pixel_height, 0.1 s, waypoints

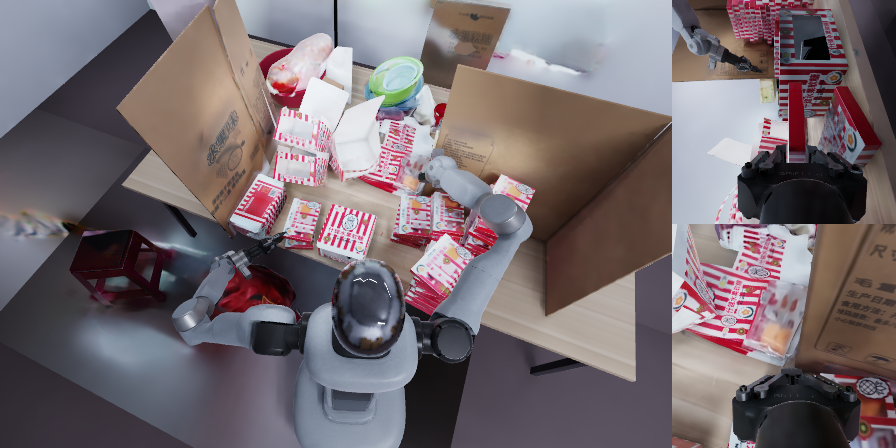R 372 1240 896, 5 89 46, 100 0 -10, 0. L -241 1355 698, 81 6 58, -5 100 -3, 25. Camera 1466, -1 87 48, 100 1 0

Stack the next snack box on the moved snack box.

R425181227500500500500 L283238077500497501494
